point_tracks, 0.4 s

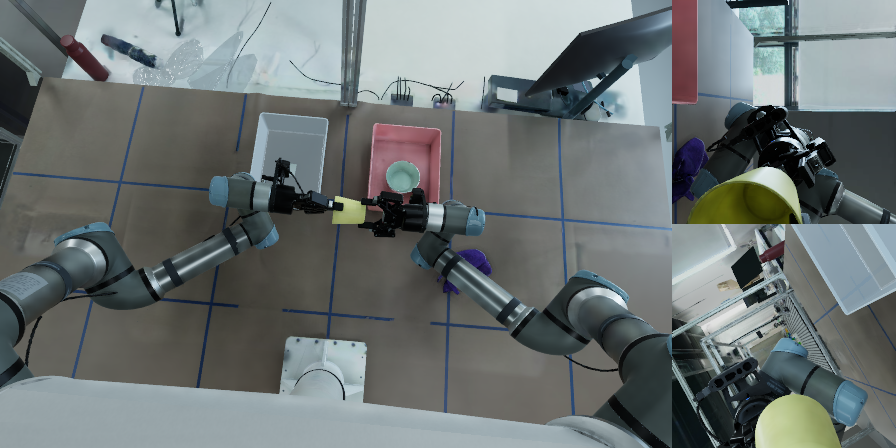R 66 -29 1036, -100 -9 2, -5 70 72, 86. L 4 -45 1002, 99 13 10, 13 -23 -96, 4. Camera 1313, 0 -24 -97
0: (404.8, 217.3, 1.033)
1: (362.4, 198.7, 0.998)
2: (358.7, 226.7, 1.074)
10: (291.7, 200.5, 0.989)
11: (338.2, 205.5, 0.990)
12: (336.9, 208.0, 1.014)

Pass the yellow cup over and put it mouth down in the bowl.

0: (402.8, 217.4, 1.033)
1: (359.4, 205.5, 1.016)
2: (357.5, 220.3, 1.056)
10: (291.6, 200.6, 0.990)
11: (338.0, 205.8, 0.993)
12: (336.9, 207.9, 1.012)
